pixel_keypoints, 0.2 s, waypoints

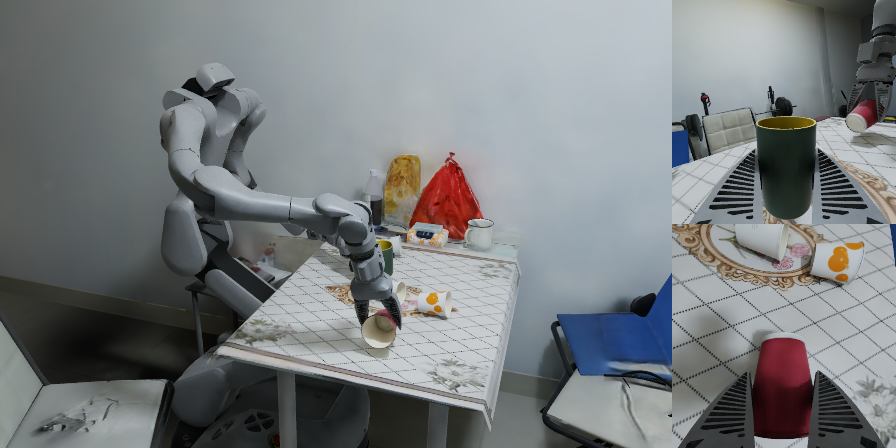R 120 261 1606, 22 80 55, 95 -7 -29, 83. L 145 110 1944, 65 31 -70, -76 34 -55, 71. Camera 868, 0 -94 -34

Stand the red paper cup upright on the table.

R537589498529643496564640498 L520530500536558503555540498
